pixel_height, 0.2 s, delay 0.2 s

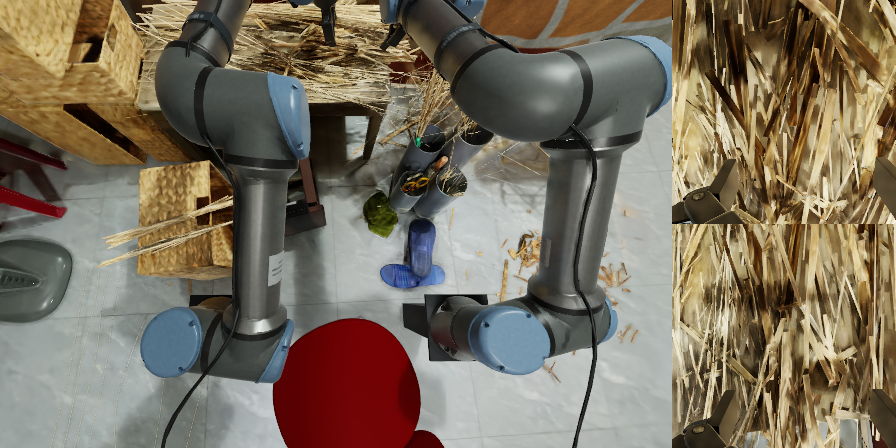R 146 691 763, -42 90 8, 6 -6 100, 88. L -3 688 769, 17 98 7, 1 -7 100, 88. Camera 1183, 1 97 24, 100 -1 0

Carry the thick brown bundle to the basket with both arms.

R381042472500500500500 L333039475500500500500
